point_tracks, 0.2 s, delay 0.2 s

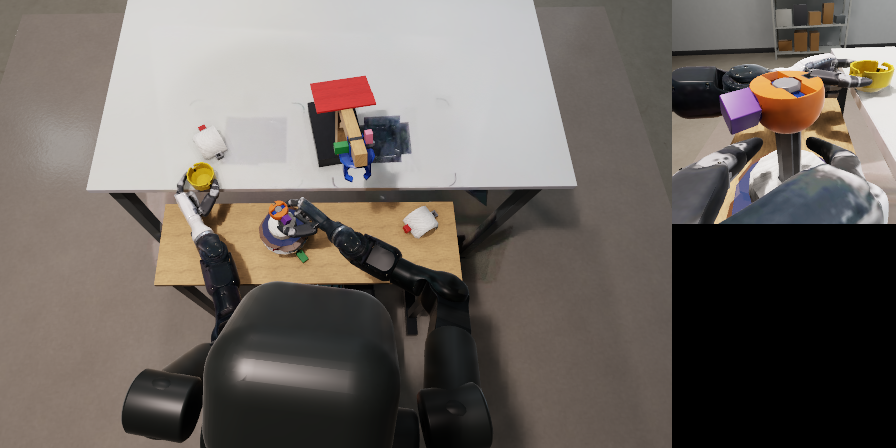R -143 -11 1119, -96 20 19, -10 -90 42, 35, tips -1 86 169, 6 142 174, -6 102 117, -26 105 118, -44 107 116. L -359 -121 1188, 25 -90 36, -97 -24 9, 68, tips -6 64 181, -5 149 188, 9 98 122, 27 101 123, 45 104 119. Camera 1085, 0 -37 -93
0: (324.8, 209.8, 1.095)
1: (279.5, 229.5, 1.107)
2: (278.5, 209.8, 1.130)
3: (-0.001, 0.086, 0.169)
4: (0.006, 0.142, 0.174)
5: (-0.006, 0.102, 0.117)
6: (-0.026, 0.105, 0.118)
7: (-0.044, 0.107, 0.116)
10: (184.2, 218.7, 1.145)
11: (185.5, 174.6, 1.192)
12: (216.8, 182.1, 1.184)
13: (-0.006, 0.064, 0.181)
14: (-0.005, 0.149, 0.188)
15: (0.009, 0.098, 0.122)
16: (0.027, 0.101, 0.123)
17: (0.045, 0.104, 0.119)

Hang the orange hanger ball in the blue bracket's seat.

0: (324.9, 209.4, 1.095)
1: (279.2, 222.7, 1.115)
2: (278.9, 215.6, 1.123)
3: (-0.002, 0.093, 0.167)
4: (0.006, 0.133, 0.172)
10: (184.2, 218.7, 1.145)
11: (193.6, 176.6, 1.190)
12: (208.6, 180.2, 1.186)
13: (-0.006, 0.063, 0.181)
